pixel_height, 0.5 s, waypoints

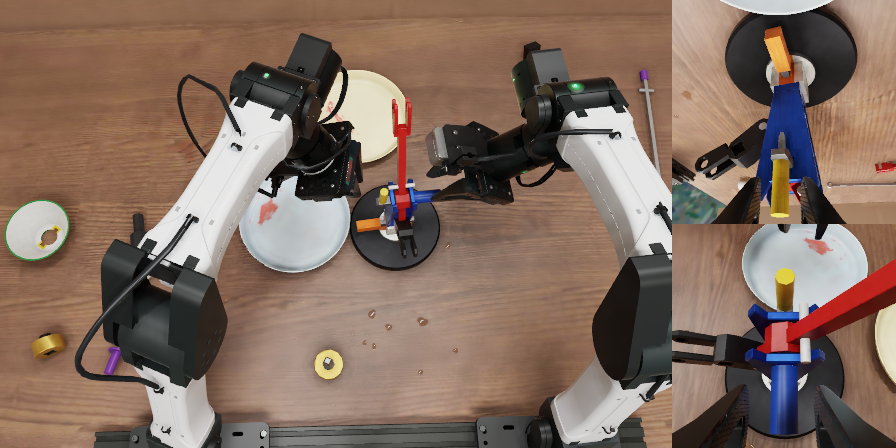R 131 740 308, -70 71 -7, -12 -1 99, 33. L 14 740 308, 47 88 -8, 16 1 99, 20. Camera 917, -1 95 32, 100 1 0

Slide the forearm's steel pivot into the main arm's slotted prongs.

R474157169497529495501 L286198195530547521499
